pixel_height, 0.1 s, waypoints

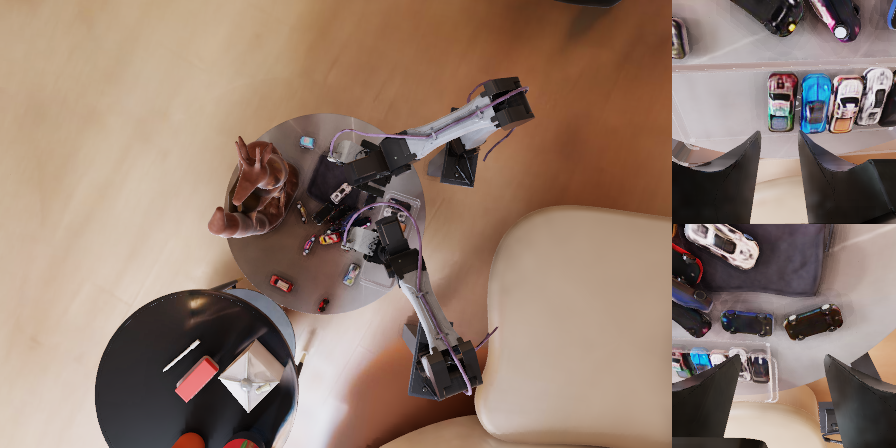R 97 1200 178, -25 97 0, 32 8 94, 77. L 133 1233 -18, -23 96 16, 32 -8 94, 33. Camera 1290, -1 100 4, 100 1 0

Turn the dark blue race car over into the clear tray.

R374190099500500500499 L390251095496501499501
